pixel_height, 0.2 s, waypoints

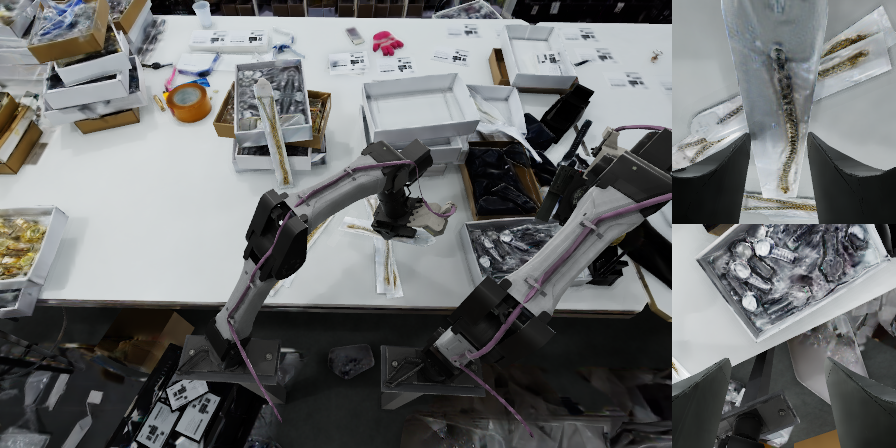R 422 595 350, 24 86 46, 88 1 -47, 69. L 132 763 435, 35 93 -14, -44 3 -90, 42. Camera 878, 0 86 51, 100 0 0

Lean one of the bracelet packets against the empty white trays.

R560225283500500500501 L392226133491473489486
